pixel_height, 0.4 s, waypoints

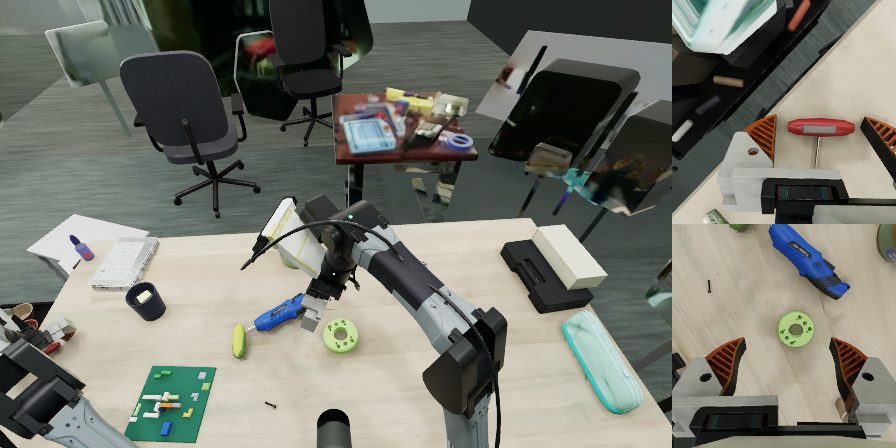R -38 620 388, -27 96 8, 30 0 95, 108. L -753 816 348, -22 95 23, 69 -1 73, 108. Camera 831, -1 71 70, 100 1 0

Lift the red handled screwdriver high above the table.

R322297211500500500500 L040356014500500500460
